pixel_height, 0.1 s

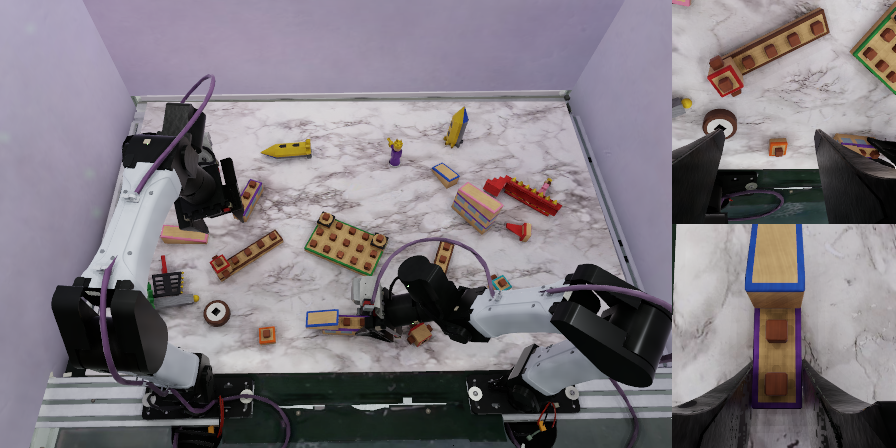R 50 919 298, -86 51 1, 2 0 100, 31. L -209 767 448, 11 95 29, 96 -18 23, 65. Camera 944, 0 87 50, 100 0 0

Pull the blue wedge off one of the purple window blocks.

R359321046500500500469 L245229169484492501499
